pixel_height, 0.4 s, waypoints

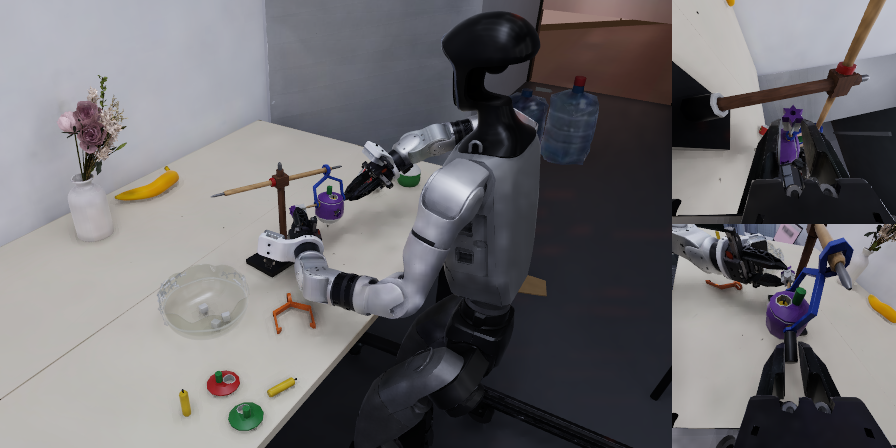R 34 610 1109, -79 46 -40, -55 -25 80, 14. L -80 605 1014, -21 -15 97, 16 -98 -12, 21. Camera 718, 0 52 85, 100 0 0

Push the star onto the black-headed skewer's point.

R351195108500500500486 L299214113499500500487
